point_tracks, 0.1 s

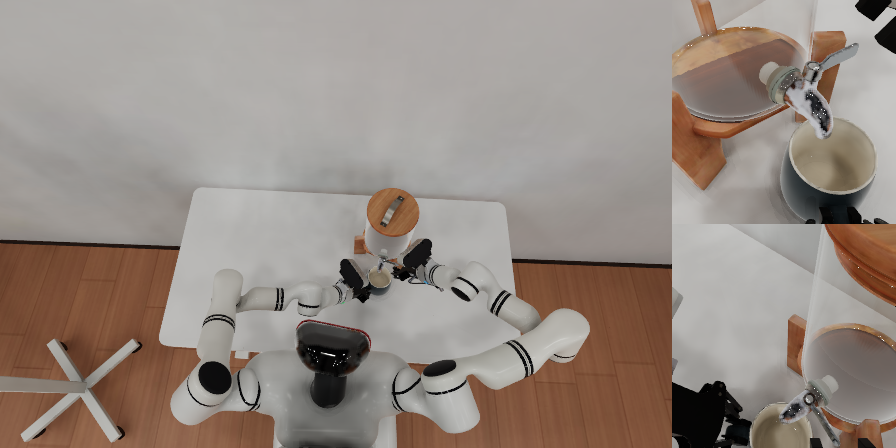R 202 129 1217, -32 -2 95, 77 -59 25, 33. L 98 209 1309, 52 3 86, 55 76 -35, 15. Camera 1354, -2 -41 -91
0: (422.3, 271.2, 1.104)
1: (395.3, 271.4, 1.211)
2: (407.9, 260.6, 1.224)
10: (347.9, 291.7, 1.206)
11: (368.8, 291.6, 1.303)
12: (362.7, 283.0, 1.315)

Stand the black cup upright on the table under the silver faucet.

0: (422.2, 271.2, 1.104)
1: (395.3, 271.4, 1.211)
2: (407.9, 260.6, 1.224)
10: (347.5, 290.9, 1.207)
11: (366.9, 288.8, 1.307)
12: (363.4, 283.9, 1.314)
